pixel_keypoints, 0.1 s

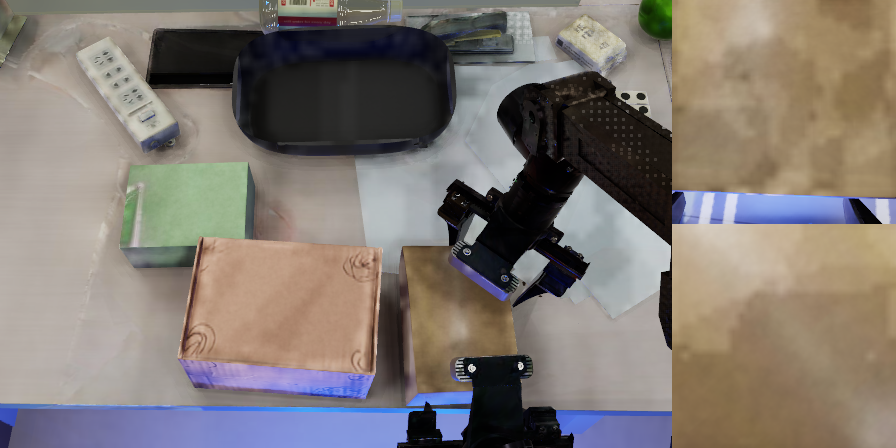R 174 57 856, -29 70 65, -79 -56 25, 88. L 135 194 790, -11 -27 96, 99 0 11, 77. Camera 851, -4 -45 -89

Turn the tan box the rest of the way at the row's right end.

R733467465716637448641550462 L665820476682713472594708479
